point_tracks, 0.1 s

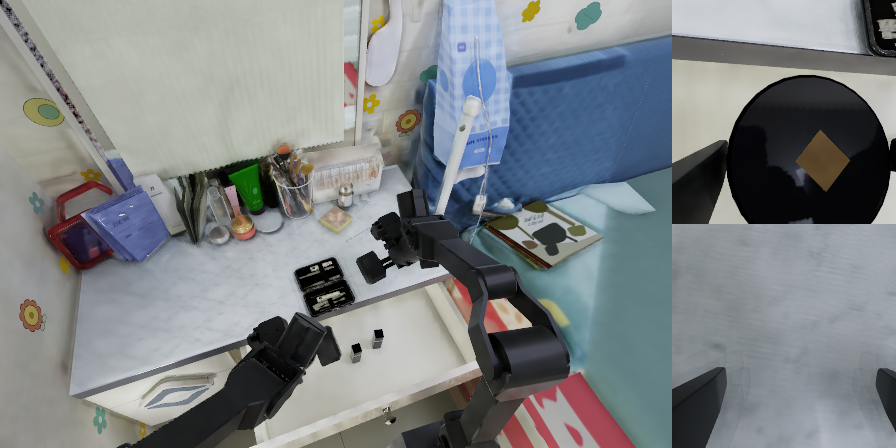R 120 80 826, -23 23 95, 86 -40 31, 75. L -82 257 712, 4 10 99, 92 -39 0, 76. Camera 747, 0 -62 -79
0: (408.8, 249.8, 0.713)
1: (370.4, 267.0, 0.812)
2: (403.5, 249.6, 0.840)
10: (284.4, 369.9, 0.593)
11: (317.3, 342.0, 0.712)
12: (273.5, 360.5, 0.712)

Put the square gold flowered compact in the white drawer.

0: (398.3, 229.9, 0.729)
1: (361.8, 251.6, 0.825)
2: (392.6, 232.9, 0.857)
10: (284.3, 369.9, 0.593)
11: (312.9, 343.8, 0.713)
12: (277.6, 358.7, 0.712)
